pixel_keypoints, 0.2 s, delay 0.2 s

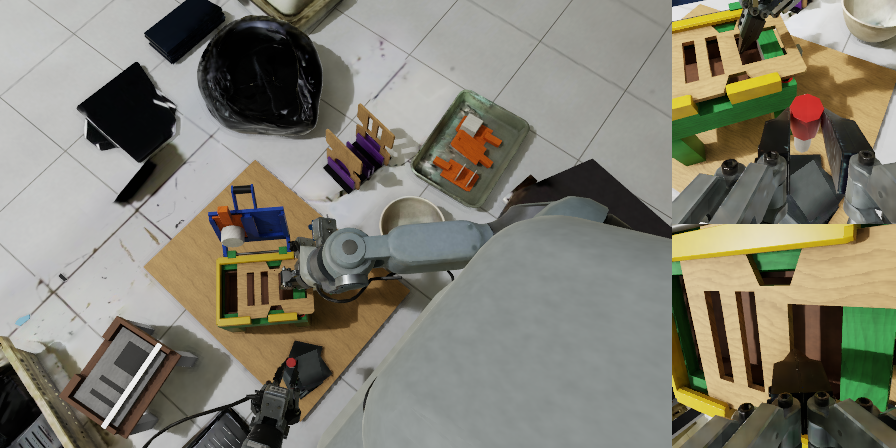R -125 145 1034, -50 32 80, 86 9 50, 0. L -89 278 900, 19 -57 80, 97 22 -8, 19. Camera 1200, 0 -31 -95

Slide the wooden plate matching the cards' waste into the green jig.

R453578501427595501435595501 L437790500461709501451706499
